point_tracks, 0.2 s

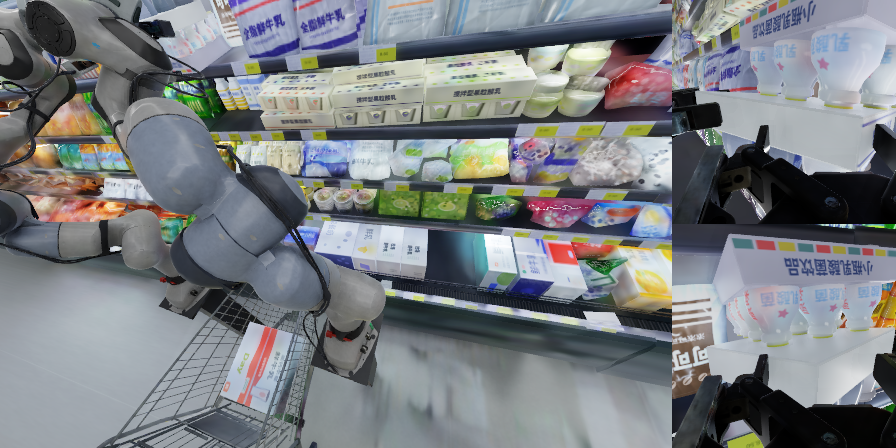R -481 -495 655, -14 -58 80, -98 18 -5, 88. L -568 -547 703, 95 -20 23, -31 -62 72, 88. Camera 442, -18 -62 -76
0: (126.7, 32.3, 0.560)
1: (171.9, 30.5, 0.658)
2: (129.6, 36.3, 0.653)
10: (80.9, 28.6, 0.675)
11: (137.0, 26.5, 0.742)
12: (126.4, 28.7, 0.664)

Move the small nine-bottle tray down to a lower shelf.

0: (108.5, 36.0, 0.550)
1: (158.7, 32.7, 0.646)
2: (115.8, 36.8, 0.643)
10: (77.3, 30.4, 0.662)
11: (135.6, 28.3, 0.716)
12: (117.6, 32.8, 0.638)
